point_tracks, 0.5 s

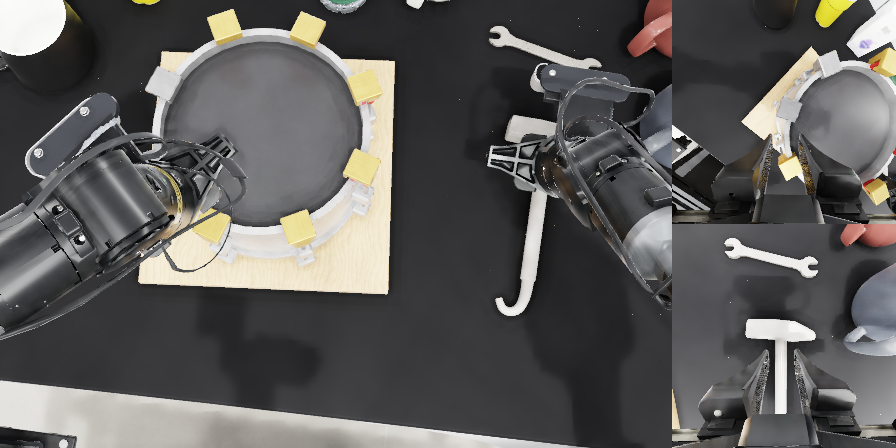R 224 -65 804, 8 -13 99, 99 15 -6, 30. L -140 -22 677, 0 -6 100, 75 -66 -4, 31. Camera 800, 0 -22 -97
0: (575.3, 168.1, 0.686)
1: (525.3, 158.5, 0.806)
2: (573.5, 165.6, 0.803)
10: (144.1, 203.5, 0.557)
11: (199.0, 179.7, 0.676)
12: (156.0, 217.8, 0.678)

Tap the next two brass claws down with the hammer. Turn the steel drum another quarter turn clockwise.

0: (567.5, 174.4, 0.705)
1: (523.9, 163.8, 0.825)
2: (563.2, 170.0, 0.822)
10: (149.5, 198.1, 0.567)
11: (195.9, 181.6, 0.687)
12: (161.3, 212.6, 0.687)
